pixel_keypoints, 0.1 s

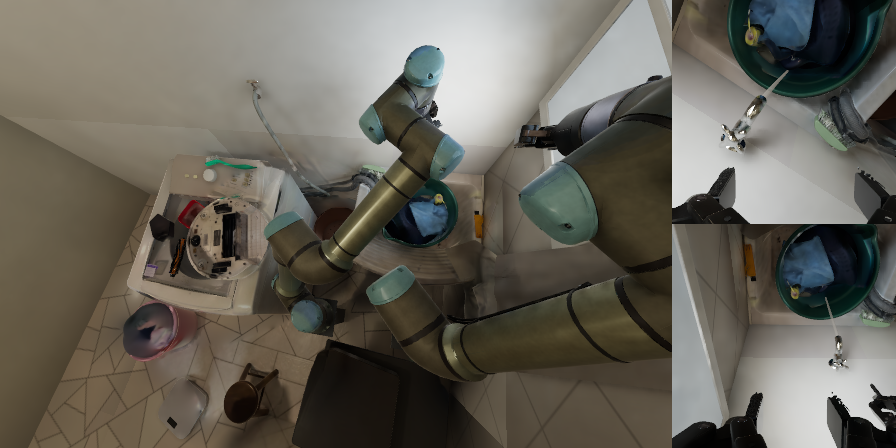R 389 -157 466, 22 -20 95, -97 -13 20, 50. L 233 -295 776, 20 4 98, -89 43 16, 88. Camera 1375, -15 -34 -93

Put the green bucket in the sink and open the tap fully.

done
